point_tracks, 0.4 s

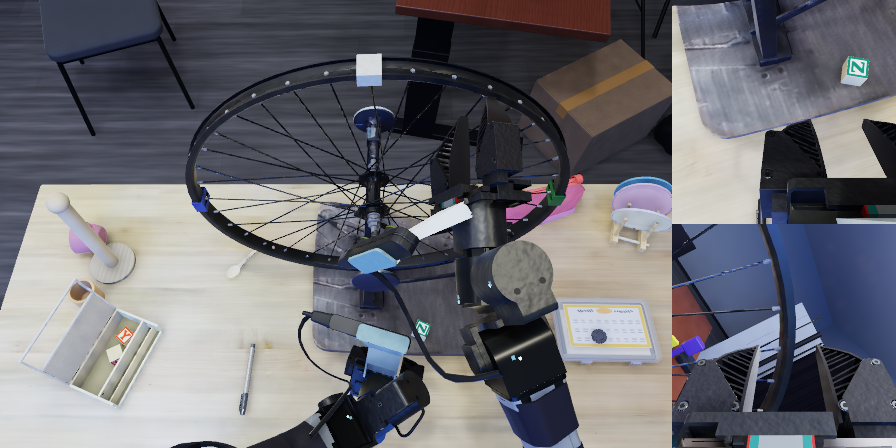R 153 -121 621, -2 -98 19, 32 -19 -93, 56. L 98 240 1009, 25 -32 91, 95 25 -17, 54. Camera 1117, -3 -48 -88
0: (479.2, 220.6, 0.597)
1: (453.7, 128.5, 0.656)
2: (490.8, 103.3, 0.585)
10: (377.6, 394.1, 0.900)
11: (409.0, 360.3, 1.003)
12: (370.1, 348.6, 1.016)

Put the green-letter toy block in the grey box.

0: (479.2, 220.5, 0.598)
1: (453.8, 128.5, 0.656)
2: (490.8, 103.3, 0.586)
10: (396.4, 386.2, 0.908)
11: (433.2, 352.8, 1.001)
12: (394.7, 336.9, 1.019)
